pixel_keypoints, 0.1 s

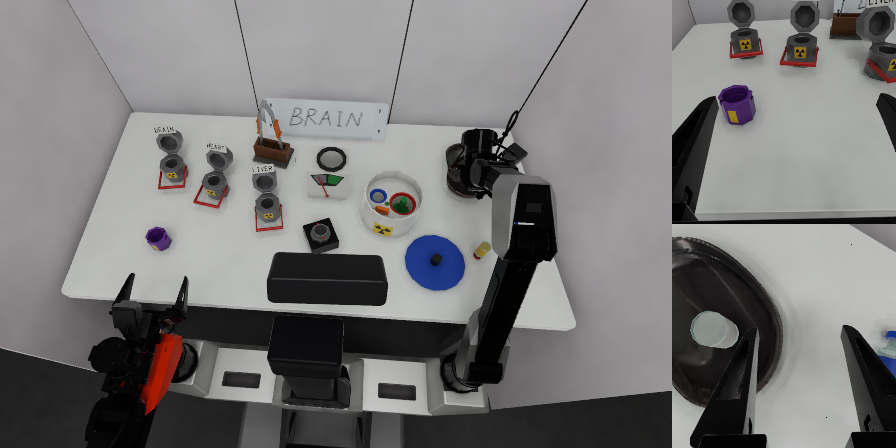R 412 -105 979, 56 -7 82, 61 71 -36, 50. L -373 126 788, 4 -87 49, 100 6 3, 103. Camera 899, 2 -47 -88

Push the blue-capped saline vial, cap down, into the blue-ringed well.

R653462509661452501679486492
